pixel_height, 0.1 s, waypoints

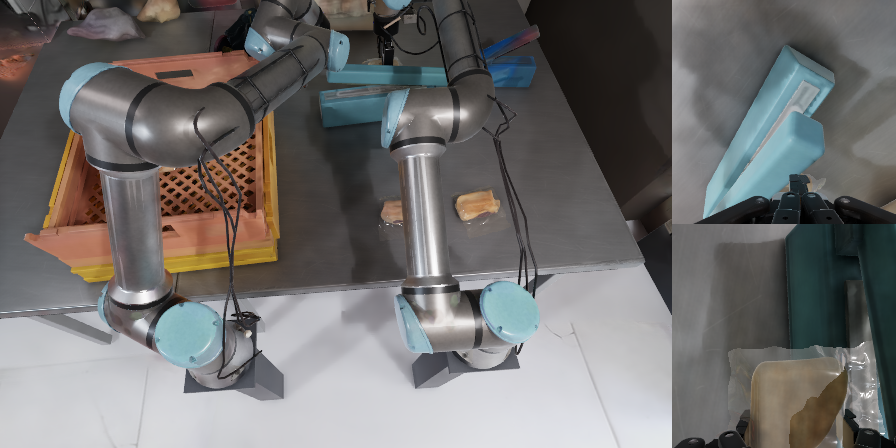R 131 840 1024, 2 98 -20, 10 -20 -97, 70. L -15 712 923, 40 87 30, -61 0 79, 0. Camera 942, -2 88 48, 100 2 0

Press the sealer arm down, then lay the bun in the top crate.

R384069101500500500499 L337057229500500500501
